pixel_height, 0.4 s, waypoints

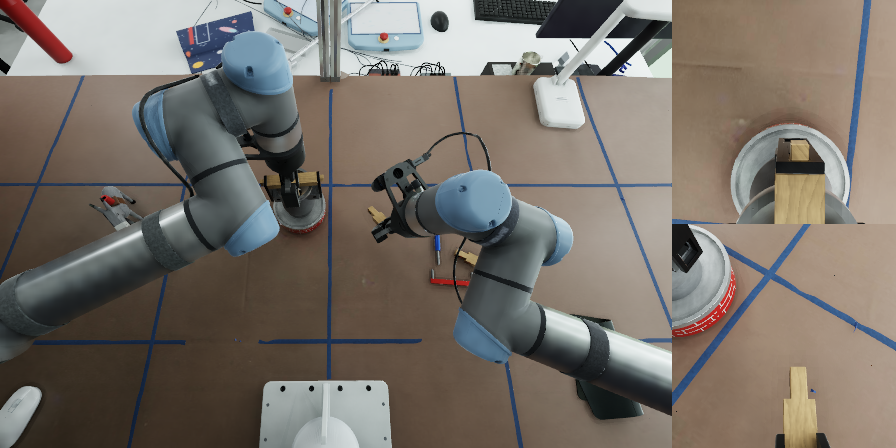R 121 611 229, -18 95 26, 84 1 55, 25. L -89 558 298, 1 100 0, -10 0 100, 81. Camera 696, 1 94 35, 100 -1 0

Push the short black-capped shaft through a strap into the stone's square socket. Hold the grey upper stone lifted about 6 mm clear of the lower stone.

R365189111510396525475 L294186138500500500459
